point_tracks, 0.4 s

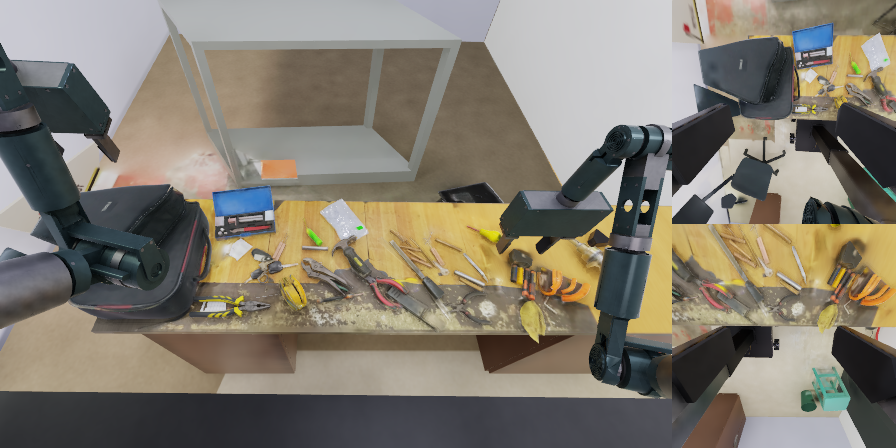R 396 48 683, -4 58 81, 100 1 4, 80. L -412 -119 523, -8 41 91, 100 1 8, 80. Base. Camera 889, 3 -57 -82
0: (554.8, 212.1, 0.586)
1: (498.7, 246.5, 0.681)
2: (544.3, 246.7, 0.685)
10: (24.3, 94.3, 0.413)
11: (116.0, 152.1, 0.527)
12: (51.2, 150.4, 0.519)
base: (0.000, 0.000, 0.000)

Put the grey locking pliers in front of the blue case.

0: (555.0, 212.0, 0.586)
1: (498.8, 246.4, 0.681)
2: (544.4, 246.6, 0.685)
10: (24.4, 94.3, 0.414)
11: (116.1, 152.0, 0.527)
12: (51.3, 150.4, 0.519)
base: (0.019, -0.005, 0.003)
